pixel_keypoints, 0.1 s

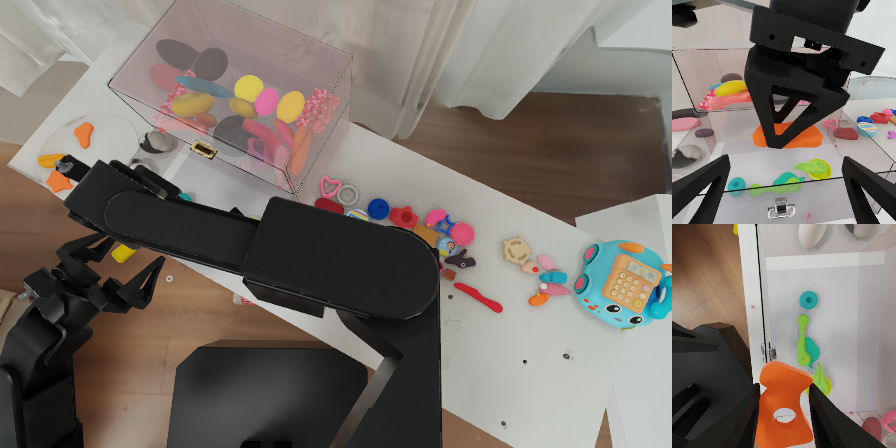R -291 -15 513, -23 9 97, 51 -83 20, 37. L -317 35 500, 58 -75 30, 81 57 -13, 87. Camera 686, 1 -24 -97

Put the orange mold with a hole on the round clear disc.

R293469500313506501333467499 L241626500328564499278503500
